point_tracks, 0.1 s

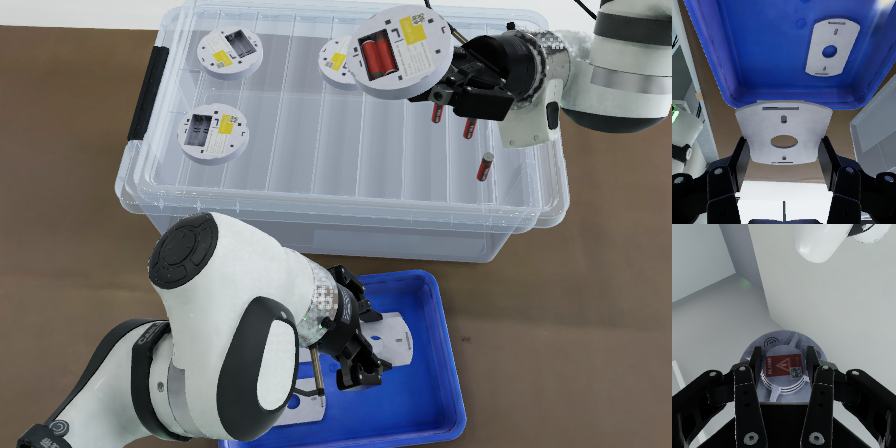R 64 -141 608, -77 19 -61, 56 64 -52, 45. L 51 143 771, 50 36 79, -14 -86 48, 60. Camera 910, -1 -50 -87
0: (482.8, 71.6, 0.681)
1: (383.0, 59.1, 0.624)
2: (425.2, 94.9, 0.591)
10: (327.2, 318.1, 0.676)
11: (372.5, 311.5, 0.790)
12: (383.7, 374.7, 0.751)

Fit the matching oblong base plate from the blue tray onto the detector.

0: (482.7, 71.5, 0.681)
1: (395.5, 69.7, 0.614)
2: (411.7, 83.5, 0.601)
10: (286.2, 272.7, 0.636)
11: (344.6, 286.1, 0.740)
12: (350.9, 318.2, 0.720)
